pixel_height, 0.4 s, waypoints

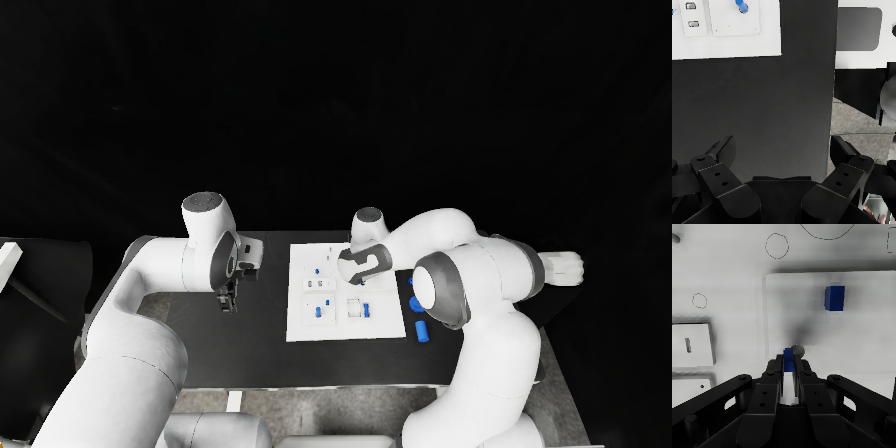R 108 1031 639, 1 100 0, 100 -1 3, 9. L -234 786 438, -1 100 -2, 1 -2 -100, 85. Camera 1093, 2 76 65, 100 -2 0

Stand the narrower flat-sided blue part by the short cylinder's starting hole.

R360280052501498502491
